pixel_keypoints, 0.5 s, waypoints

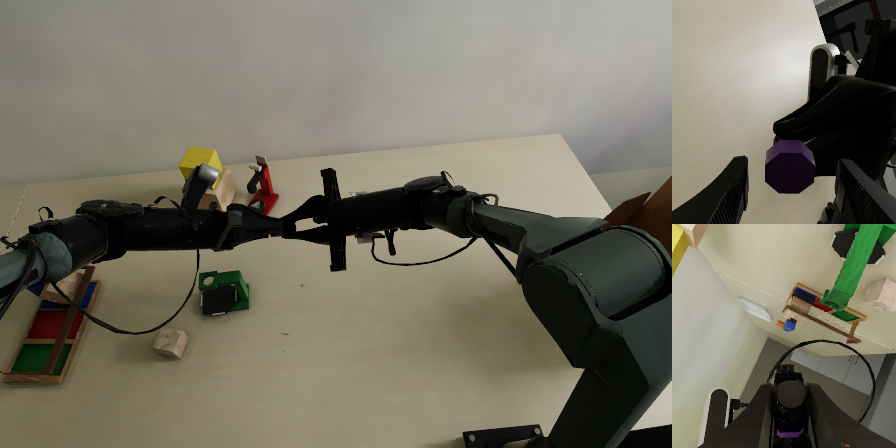R -74 6 622, -92 16 35, 10 98 -17, 20. L -108 7 604, 84 1 54, 53 -19 -83, 50. Camera 723, 0 -57 -82

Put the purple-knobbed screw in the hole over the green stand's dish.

R524486499454494497456516502 L358505511445500514429511506
